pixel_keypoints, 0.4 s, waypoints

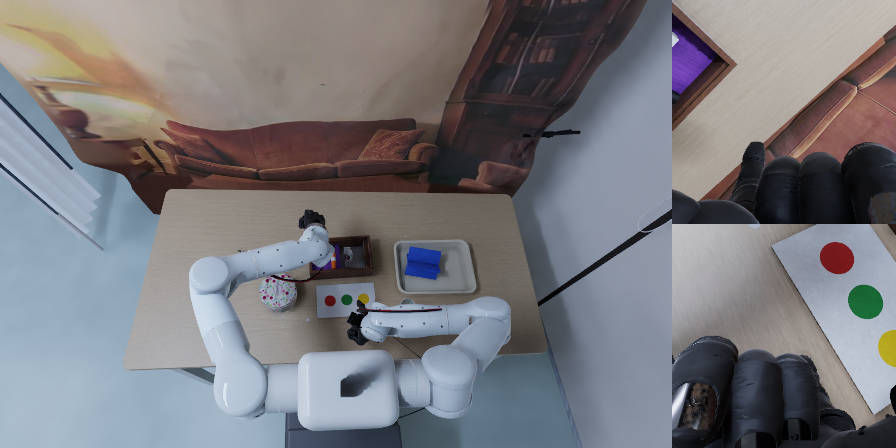R 47 334 1339, -36 -47 81, 1 -87 -50, 84, tips -28 -98 197, -21 -204 203, -6 -135 119, 4 -134 105, 26 -135 103. L -87 34 1372, 1 50 87, -8 -87 49, 74, tips -12 109 199, -2 202 200, -2 143 106, 14 142 90, 39 133 86. Camera 1410, 0 -50 -87

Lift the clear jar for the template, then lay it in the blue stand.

R540673489523652490521619479t501499500i500500500m500500500 L488501525488506524490544521t500500500i500500500
